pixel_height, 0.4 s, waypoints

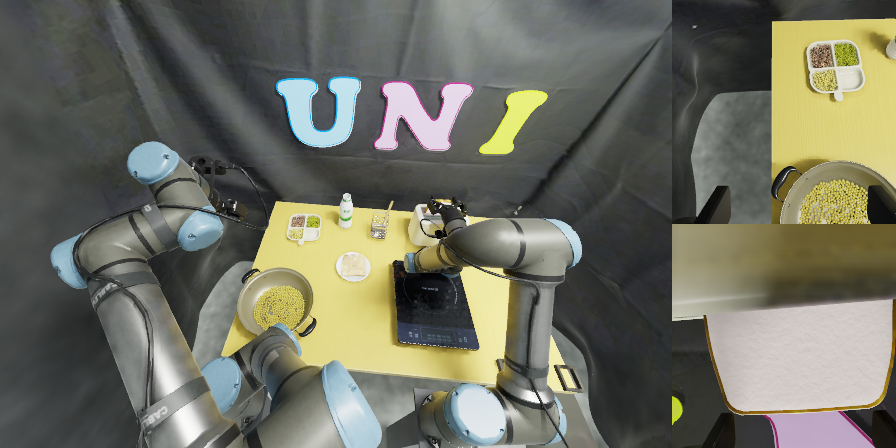R 467 731 833, 1 6 100, -100 -6 1, 88. L -297 542 521, 5 88 47, 99 0 -10, 88. Camera 962, 2 74 68, 100 -2 0

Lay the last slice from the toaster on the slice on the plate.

R441200217500500500500
